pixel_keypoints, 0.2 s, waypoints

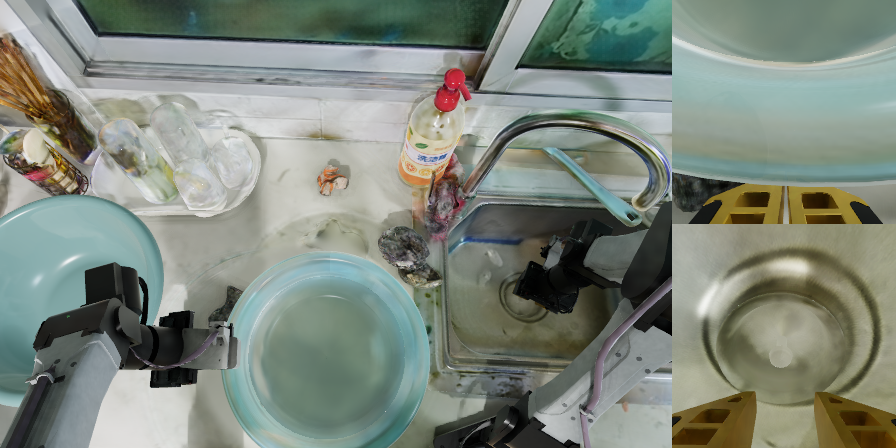R 411 152 907, -2 38 92, 89 43 -16, 28. L -194 200 677, 45 29 85, 3 94 -34, 0. Camera 754, 1 -37 -93

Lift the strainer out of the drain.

R721586500684601499703614500 L323682524382702516384683517
